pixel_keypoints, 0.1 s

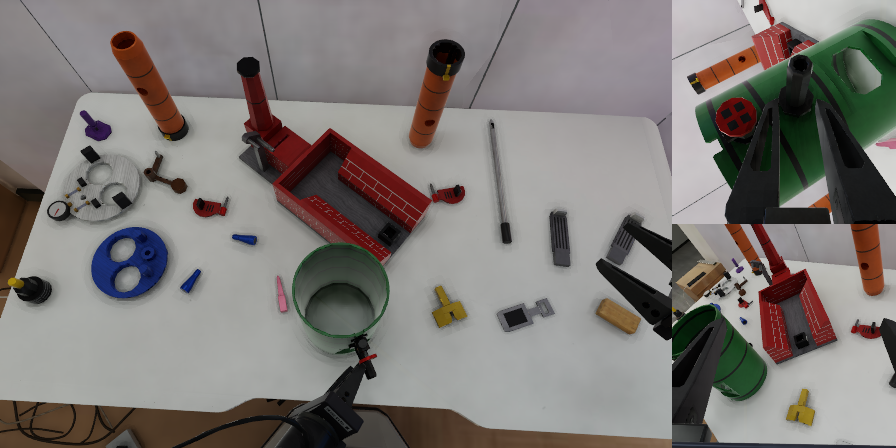R 317 29 476, -67 -64 37, 70 -38 61, 97. L 21 196 566, 51 -52 69, -47 51 72, 25. Camera 729, 0 -39 -92

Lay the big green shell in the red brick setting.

R880658500770578497802508503 L468835511511723506527711512
